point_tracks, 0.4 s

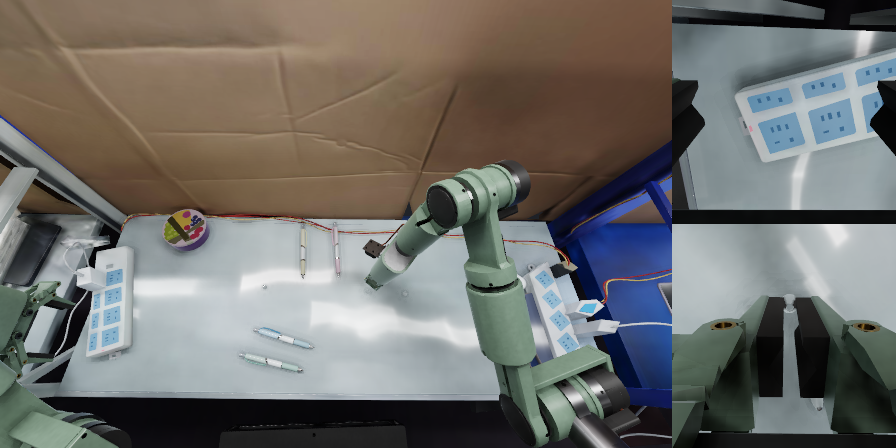R 89 113 624, -11 41 91, 63 -67 38, 6. L -508 197 523, -3 46 89, -3 -89 46, 75. Camera 654, 2 -47 -88
0: (392.9, 259.3, 0.516)
1: (373.4, 279.8, 0.620)
2: (380.2, 271.1, 0.629)
10: (-9.1, 320.8, 0.417)
11: (69.7, 305.1, 0.545)
12: (47.7, 360.3, 0.501)

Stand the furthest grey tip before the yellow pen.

0: (370.3, 259.6, 0.522)
1: (355.2, 278.8, 0.627)
2: (360.8, 272.3, 0.635)
